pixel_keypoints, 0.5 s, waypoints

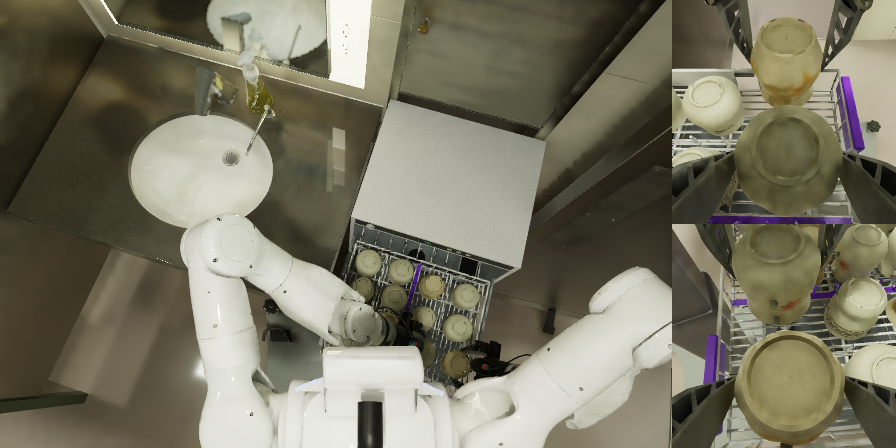R 300 345 1107, -53 5 85, 38 -88 29, 64. L 203 316 1117, 63 42 66, -30 91 -29, 66. Camera 1135, -1 -31 -95

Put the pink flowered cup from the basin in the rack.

R659725524614729523624686519 L554669523576710524584665520
